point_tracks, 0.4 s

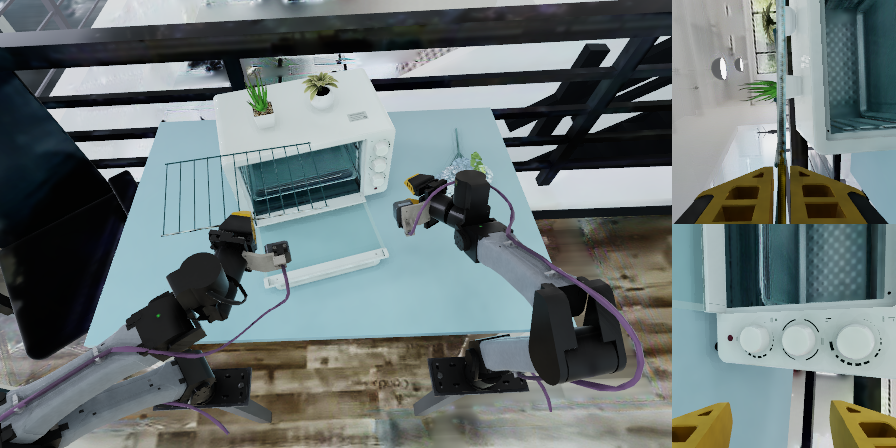R 176 -76 867, -57 -39 72, -14 -82 -56, 43. L -166 -11 672, 17 -79 58, -1 59 81, 4. Camera 893, -2 -54 -84
0: (448.6, 210.8, 0.780)
1: (409.4, 203.7, 0.885)
2: (408.7, 180.8, 0.850)
10: (224.8, 274.3, 0.602)
11: (248.2, 221.8, 0.682)
12: (245.8, 214.0, 0.662)

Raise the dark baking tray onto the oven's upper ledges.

0: (426.9, 220.9, 0.787)
1: (390.8, 205.9, 0.886)
2: (390.8, 185.3, 0.846)
10: (221.2, 272.9, 0.598)
11: (239.6, 217.9, 0.674)
12: (237.0, 211.4, 0.658)
